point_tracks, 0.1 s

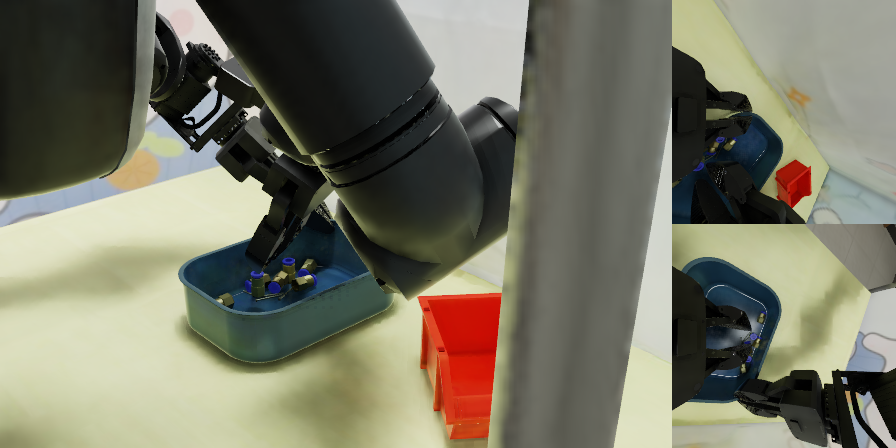R -82 40 978, -36 66 65, 48 -47 74, 26. L -12 0 1068, 71 68 18, -8 34 -94, 6. Camera 498, 0 -91 -41
0: (300.4, 187.6, 0.899)
1: (255.2, 268.8, 0.961)
2: (276.6, 248.8, 0.995)
10: (258.6, 158.7, 1.046)
11: (325.6, 227.8, 1.055)
12: (327.5, 220.9, 1.080)

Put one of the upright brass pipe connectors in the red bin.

0: (291.3, 203.7, 0.913)
1: (247.6, 282.7, 0.974)
2: (269.5, 262.6, 1.009)
10: (258.7, 158.6, 1.046)
11: (325.8, 227.1, 1.058)
12: (327.3, 221.5, 1.078)
